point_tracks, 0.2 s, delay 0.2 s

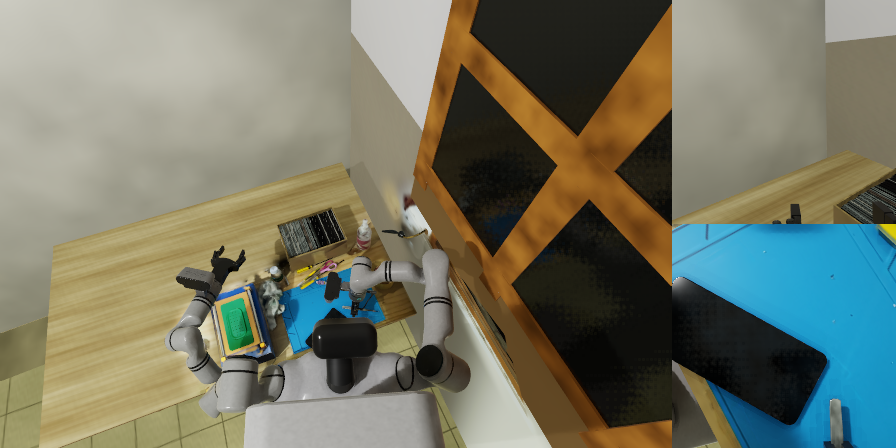R 67 304 1334, -2 53 85, 14 -84 52, 9. L -337 93 1192, 20 -65 74, 98 18 -10, 64. Camera 1317, -3 -54 -84
0: (356.7, 295.9, 1.232)
1: (354.0, 311.7, 1.326)
2: (354.9, 304.1, 1.341)
10: (215.3, 280.8, 1.103)
11: (244.1, 255.1, 1.187)
12: (219.4, 250.1, 1.196)

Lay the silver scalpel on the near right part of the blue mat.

0: (360.1, 299.1, 1.243)
1: (357.0, 313.5, 1.340)
2: (357.8, 307.7, 1.351)
